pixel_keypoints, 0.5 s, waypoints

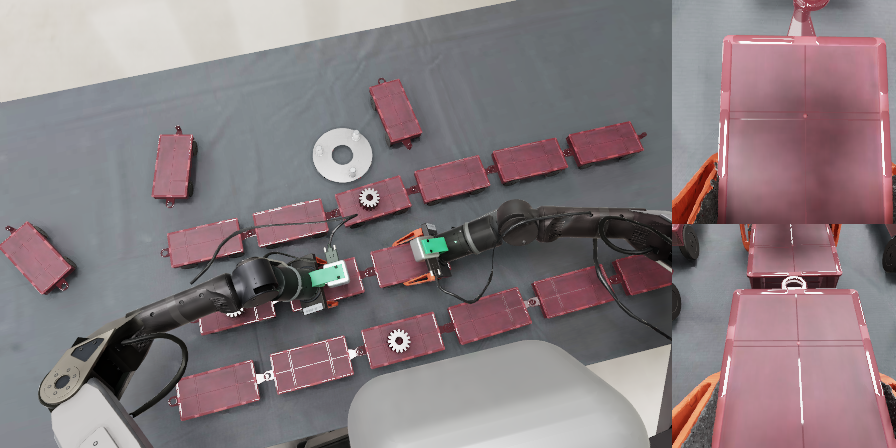R 142 79 884, -79 36 49, -24 -93 28, 75. L -18 124 894, 49 13 86, 25 93 -28, 75. Camera 923, 0 -29 -96

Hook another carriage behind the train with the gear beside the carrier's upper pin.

R623528506574585509564529504 L458588500496618502487561498
